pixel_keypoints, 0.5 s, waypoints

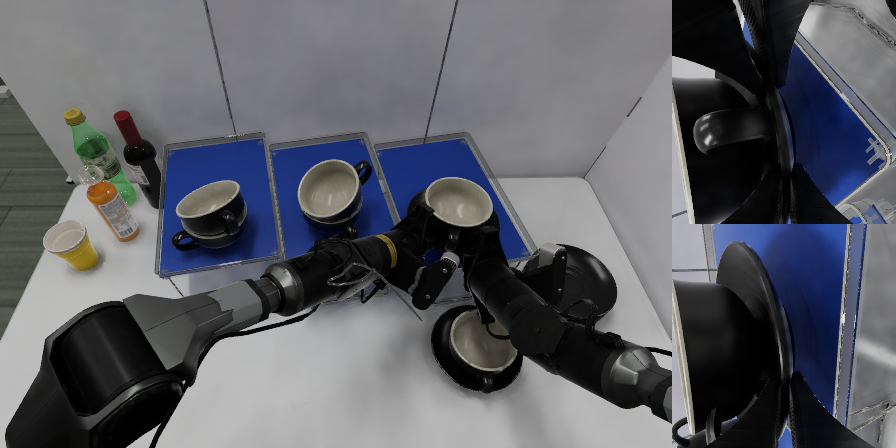R 204 48 663, -12 -36 92, 9 92 38, 4. L 141 28 677, 62 -11 77, -40 81 44, 5. Camera 732, 0 -61 -79

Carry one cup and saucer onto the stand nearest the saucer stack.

R681578544640521540640538536 L565537540597523535602509539
